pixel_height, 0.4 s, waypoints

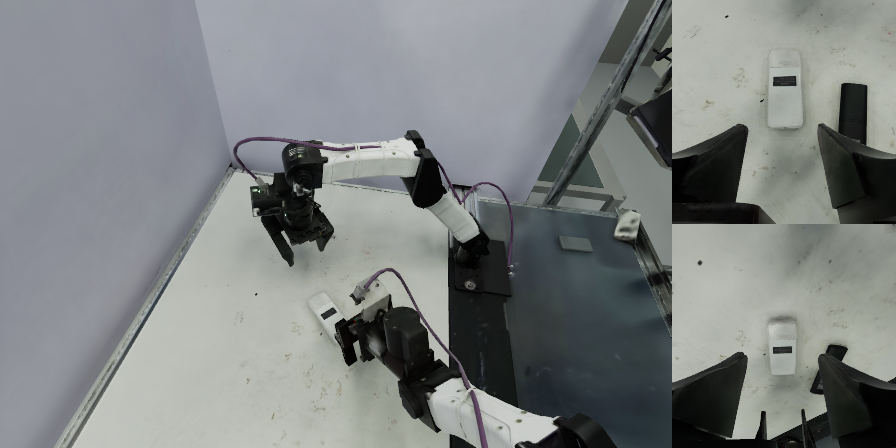R -66 677 548, -11 97 22, 84 -3 54, 68. L 41 721 385, -52 39 76, 83 0 56, 71. Camera 826, 1 73 68, 100 -1 0

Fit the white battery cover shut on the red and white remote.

R304251152499500501499 L353325108502499500501
